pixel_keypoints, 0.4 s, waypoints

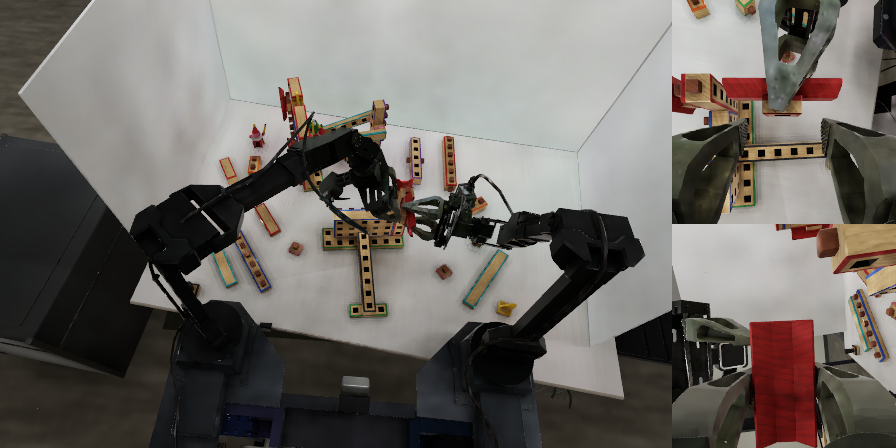R 153 -23 873, -96 -22 16, -1 62 79, 43. L 125 -37 848, 50 50 71, 0 81 -58, 54. Camera 996, 1 -50 -87

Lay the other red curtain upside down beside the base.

R625502500570480520568489481 L543434522566502524563465519
